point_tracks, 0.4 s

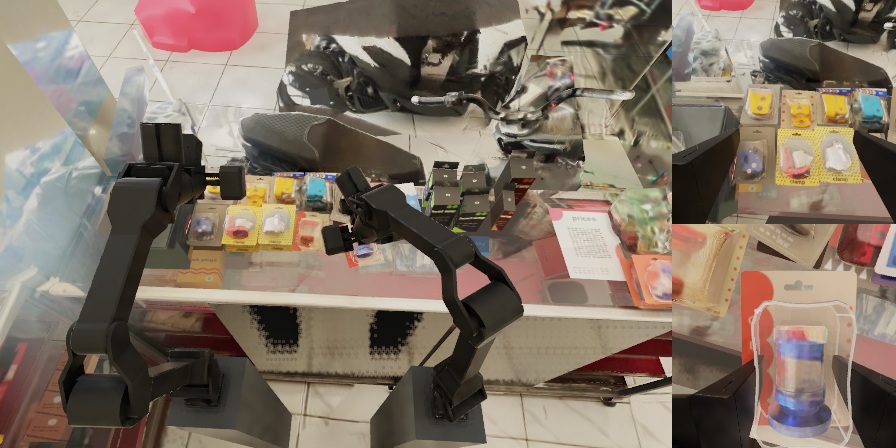R 59 42 886, -7 31 95, 97 -20 13, 46. L -257 -93 748, 2 -25 97, 100 2 -2, 86. Camera 852, 1 -54 -84
0: (368.6, 226.7, 0.772)
1: (347.5, 244.8, 0.882)
2: (374.3, 239.1, 0.891)
10: (181.5, 186.4, 0.631)
11: (233.3, 177.8, 0.747)
12: (180.5, 176.6, 0.748)

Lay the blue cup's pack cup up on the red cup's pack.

0: (358.8, 221.9, 0.776)
1: (340.5, 239.9, 0.887)
2: (365.7, 235.6, 0.893)
10: (181.5, 186.5, 0.631)
11: (233.3, 177.7, 0.747)
12: (180.4, 176.6, 0.748)
